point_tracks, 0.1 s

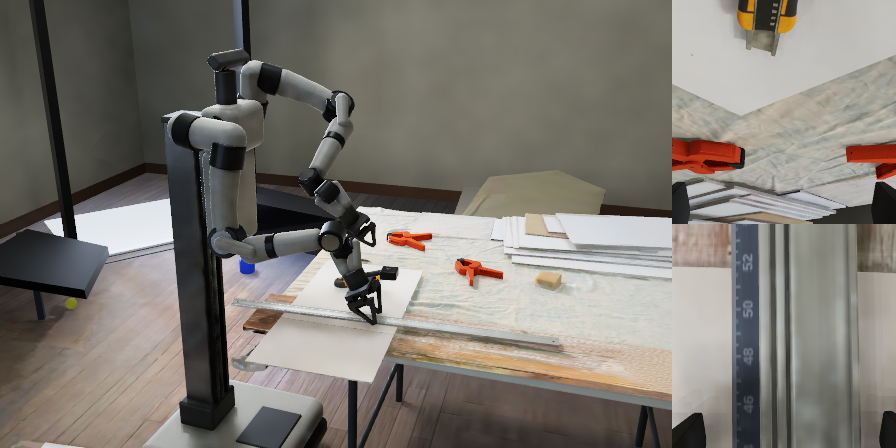R 102 235 1717, 46 87 17, -26 31 -91, 63. L 84 45 1904, 49 64 59, -56 -29 78, 67. Camera 836, 0 -94 -34
0: (354.1, 275.2, 1.697)
1: (378.7, 308.1, 1.755)
2: (372.0, 322.3, 1.679)
10: (345.3, 212.2, 1.833)
11: (356.6, 235.0, 1.938)
12: (374.6, 244.3, 1.870)

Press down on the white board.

0: (354.0, 275.2, 1.696)
1: (378.4, 308.0, 1.755)
2: (371.8, 322.4, 1.678)
10: (345.3, 212.2, 1.833)
11: (356.5, 235.0, 1.938)
12: (374.7, 244.3, 1.870)
